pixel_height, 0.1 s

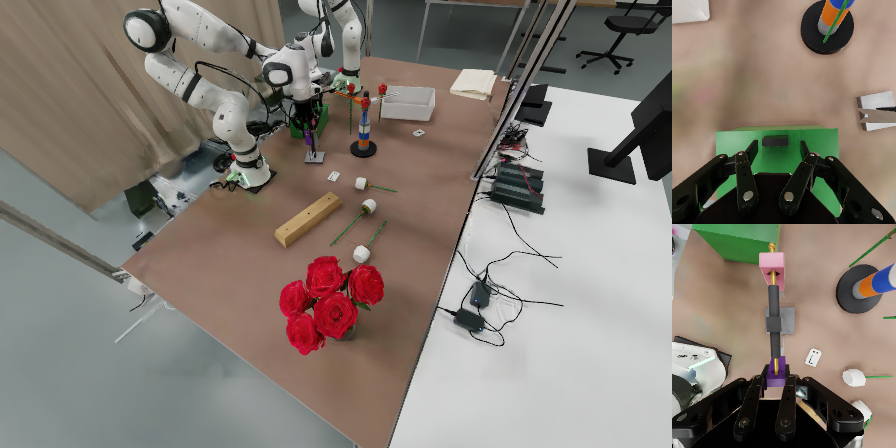R -165 677 1033, 0 100 -5, 99 -1 -10, 29. L -133 747 1390, 14 99 -6, -30 -2 -95, 70. Camera 882, -4 80 60, 100 5 0

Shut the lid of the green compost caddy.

R308134204500502501471 L319103168502498497501
